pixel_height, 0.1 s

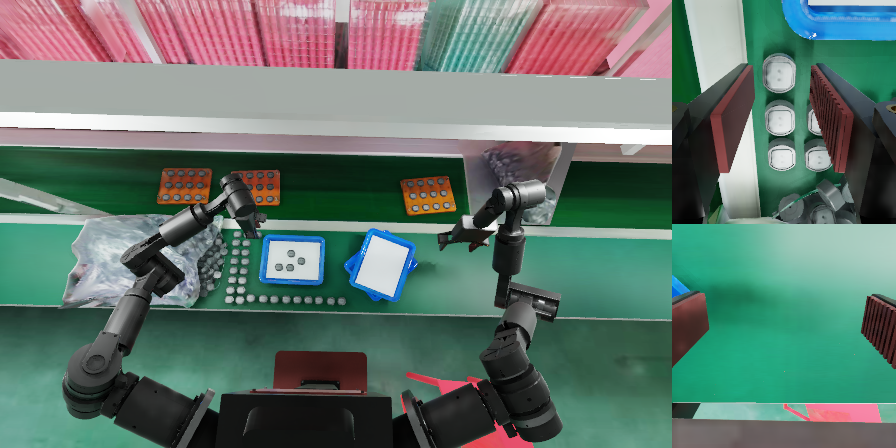R 407 1149 386, 0 100 -1, 100 0 -4, 86. L -259 1235 476, 0 100 0, -4 0 -100, 34. Camera 1286, 2 93 38, 100 -2 0

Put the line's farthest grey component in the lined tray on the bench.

R455249138 L258233030500502500501
